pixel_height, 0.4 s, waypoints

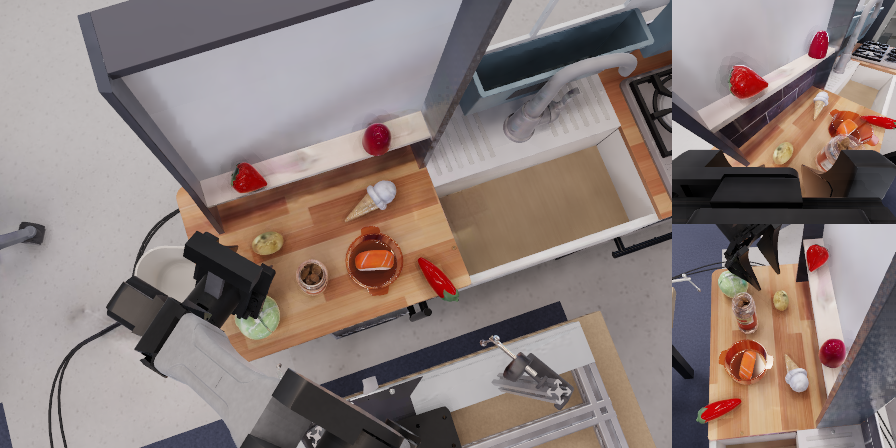R -113 906 127, 42 52 74, 87 0 -49, 55. Camera 966, 1 98 20, 100 -1 0

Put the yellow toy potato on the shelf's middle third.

R253250045500500500505
